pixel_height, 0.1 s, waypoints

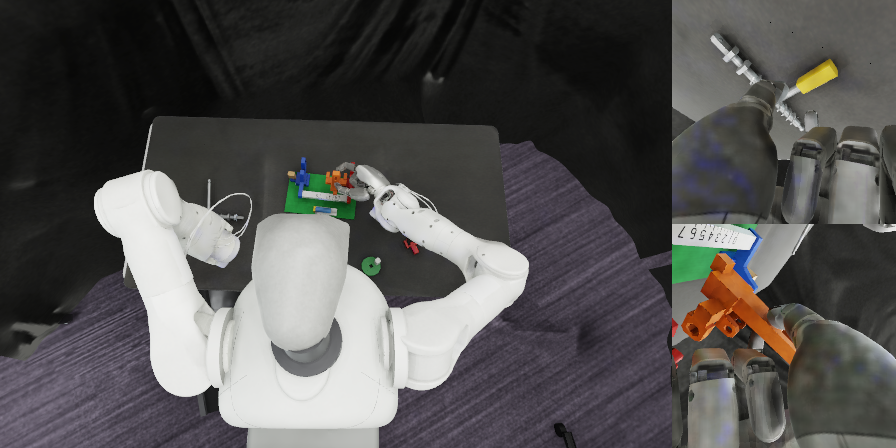R 16 1117 482, -86 50 8, -11 -3 -99, 14, tips -36 -87 193, -34 -107 192, -17 -77 100, 3 -78 93, 23 -84 83. L -376 1182 333, 6 98 17, -100 6 -1, 34, tips -46 73 199, -44 116 198, -20 75 101, 1 77 96, 18 80 85. Camera 1240, 1 95 30, 100 -1 0

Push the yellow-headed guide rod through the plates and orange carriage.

R336181124500500500486t500500500 L206235056500500500503t500501500i500499500r500500500l500500500
